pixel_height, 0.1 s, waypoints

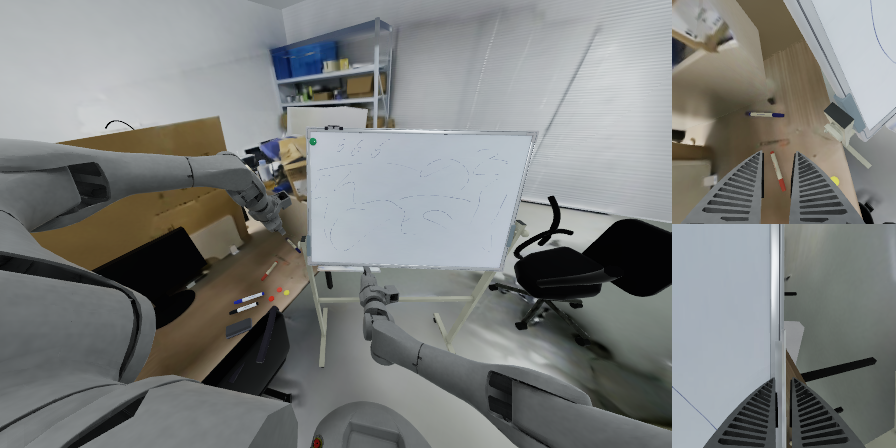R 79 680 591, 0 36 93, -8 93 -36, 15. L -279 479 666, -7 83 55, 65 46 -61, 34. Base. Head 12 36. Camera 674, -5 58 82, 100 8 0

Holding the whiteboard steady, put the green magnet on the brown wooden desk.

R365270000500500499491 L284214257503501500501 B500500500
